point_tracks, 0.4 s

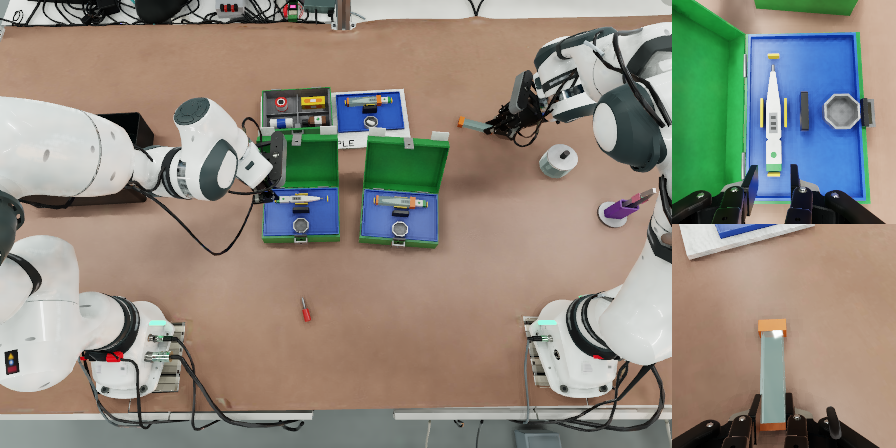R 454 -285 1182, -53 11 84, 32 -89 32, 23. L -158 -83 1020, 28 33 90, 1 94 -35, 30. Camera 1034, -1 -35 -94
0: (527.3, 113.7, 1.081)
1: (487.9, 133.5, 1.175)
2: (490.8, 121.8, 1.189)
10: (252.1, 170.1, 0.912)
11: (273.7, 200.6, 1.011)
12: (274.5, 182.6, 1.029)

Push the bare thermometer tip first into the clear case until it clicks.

0: (527.3, 113.7, 1.081)
1: (488.7, 130.5, 1.179)
2: (490.1, 124.9, 1.185)
10: (255.9, 173.8, 0.932)
11: (276.7, 203.0, 1.032)
12: (277.2, 185.2, 1.049)
